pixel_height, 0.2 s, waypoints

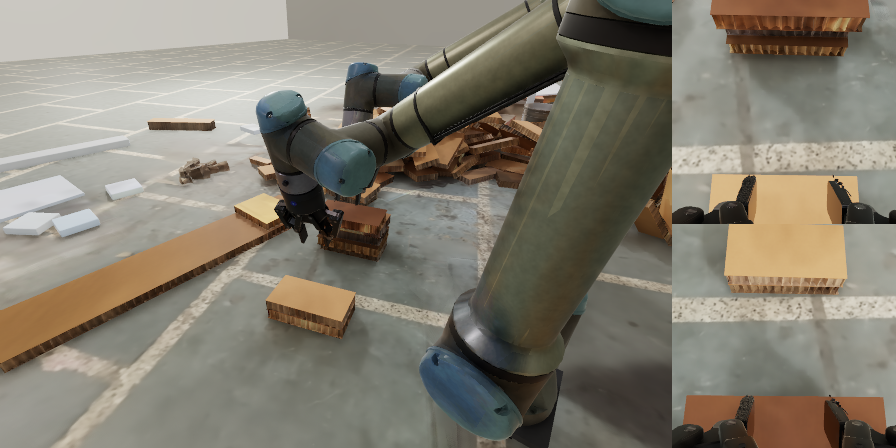R 29 414 827, -12 94 -32, -93 0 36, 50. L -44 414 634, 12 94 32, 93 0 -36, 51. Camera 604, 0 51 86, 100 0 0

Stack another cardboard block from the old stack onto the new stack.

R357187191500500500501 L329222193500500500499
